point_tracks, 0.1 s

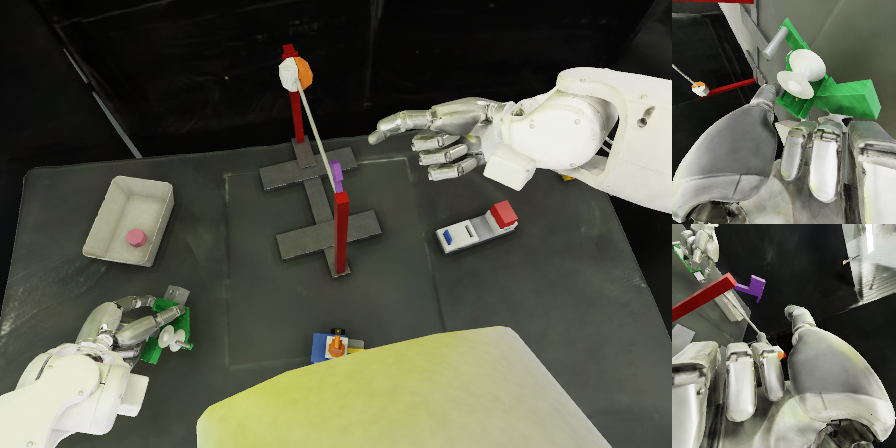R 61 -112 568, -97 23 -11, 10 -6 -99, 52, tips -55 -65 201, -52 -127 200, -27 -77 97, -7 -79 92, 11 -86 82. L -276 143 726, 61 -5 79, -79 0 61, 45, tips -52 67 197, -53 124 198, -27 78 98, -6 80 93, 13 86 84. Camera 800, 0 -42 -91
0: (470.2, 117.8, 0.581)
1: (378.2, 143.7, 0.603)
2: (389.8, 129.4, 0.532)
3: (-0.055, -0.065, 0.201)
4: (-0.052, -0.127, 0.200)
5: (-0.027, -0.077, 0.097)
6: (-0.007, -0.079, 0.092)
7: (0.011, -0.086, 0.082)
10: (92.7, 328.0, 0.630)
11: (157.8, 308.4, 0.745)
12: (180.1, 313.2, 0.706)
13: (-0.052, 0.067, 0.197)
14: (-0.053, 0.124, 0.198)
15: (-0.027, 0.078, 0.098)
16: (-0.006, 0.080, 0.093)
17: (0.013, 0.086, 0.084)

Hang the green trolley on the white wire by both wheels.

0: (476.5, 114.7, 0.569)
1: (383.4, 145.8, 0.595)
2: (396.1, 134.9, 0.521)
4: (-0.051, -0.127, 0.200)
10: (92.9, 330.4, 0.630)
11: (166.4, 310.5, 0.730)
12: (173.0, 311.1, 0.718)
16: (-0.005, 0.079, 0.094)
